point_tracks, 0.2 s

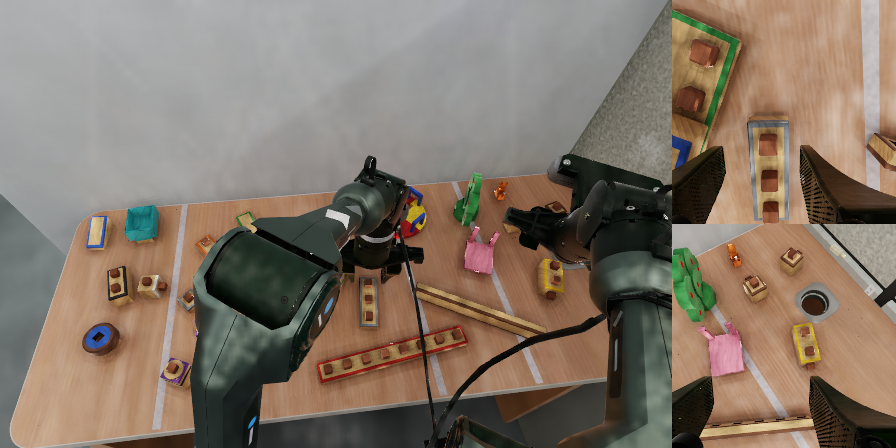R 313 27 549, 24 13 96, 89 37 -28, 60. L 57 90 688, -1 60 80, 100 3 -1, 47. Camera 657, 0 -60 -80
0: (589.6, 233.9, 0.434)
1: (527.9, 232.6, 0.560)
2: (587.3, 254.2, 0.538)
10: (373.6, 236.0, 0.592)
11: (386.9, 275.6, 0.688)
12: (348.9, 274.4, 0.689)

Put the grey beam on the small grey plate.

0: (589.5, 233.9, 0.434)
1: (528.1, 232.7, 0.560)
2: (587.0, 254.1, 0.538)
10: (374.6, 239.4, 0.600)
11: (388.0, 278.0, 0.696)
12: (349.5, 276.9, 0.696)
